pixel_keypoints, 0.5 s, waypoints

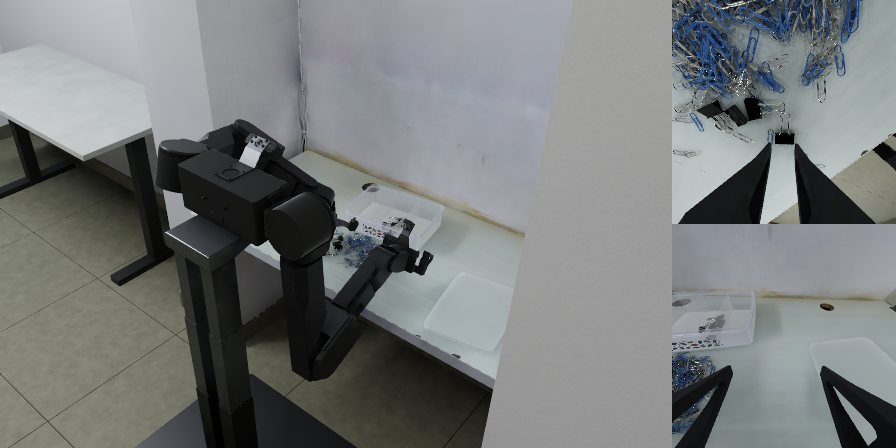R 228 78 1823, 61 -10 79, 76 36 -54, 99. L -37 67 1993, 0 82 57, -18 56 -81, 26. Camera 1214, 0 -83 -56

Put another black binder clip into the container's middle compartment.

L487488502486543499490527504
